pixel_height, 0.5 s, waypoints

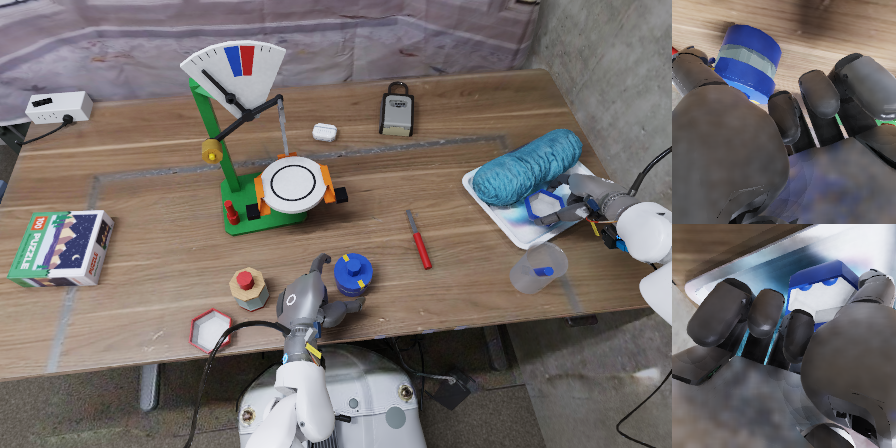R 457 723 457, -19 98 10, -52 -1 -86, 72, tips -54 -124 238, -53 -214 237, -14 -136 142, 7 -136 145, 23 -142 130. L 11 737 289, 52 74 42, -63 0 78, 92, tips -48 114 231, -50 222 232, -12 139 144, 10 141 147, 28 145 133. Camera 788, 0 86 50, 100 0 0

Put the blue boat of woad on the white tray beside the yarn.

R553207064500503499457t500500500i500501500m500500500l500500500 L342286052500500500502t500502500i500499500r500500500
